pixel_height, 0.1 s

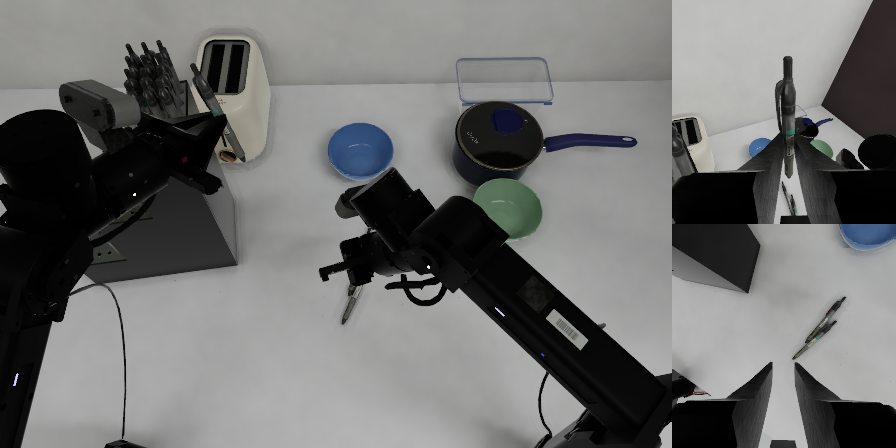R 22 691 281, -38 89 25, 89 27 38, 21. L -135 451 346, 62 23 75, 78 -26 -57, 9. Camera 902, -1 90 44, 100 1 0

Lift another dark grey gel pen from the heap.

R357269180487518494501 L189125447508503510491
